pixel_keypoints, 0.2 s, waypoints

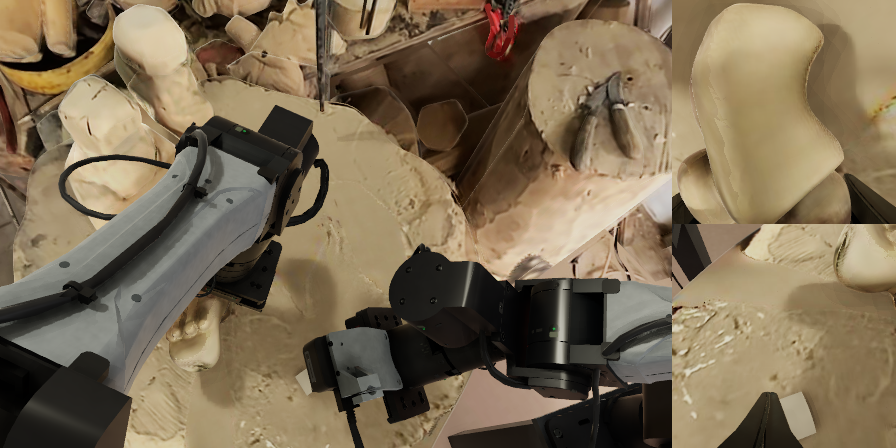R -11 162 531, -79 41 45, -28 -90 33, 0. L -138 64 584, -36 39 85, 90 37 21, 63. Camera 615, 14 -42 -90

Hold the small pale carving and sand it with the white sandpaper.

R591683496490755494484719497 L398529489395595485358575499
